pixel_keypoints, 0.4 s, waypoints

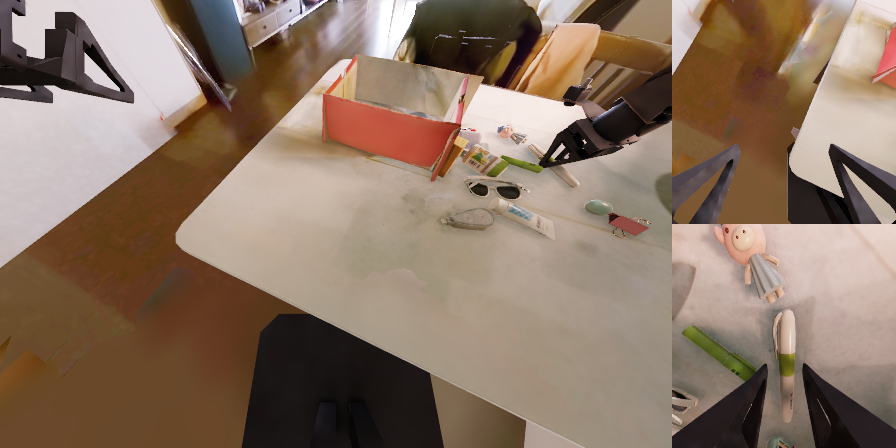R 481 -139 442, -7 33 94, 96 -22 15, 40. L -309 -160 242, -1 -1 100, 100 0 1, 99. Base. Camera 328, 1 -50 -87

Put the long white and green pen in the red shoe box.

R794339505706410505726404502 L083127499 B500500500
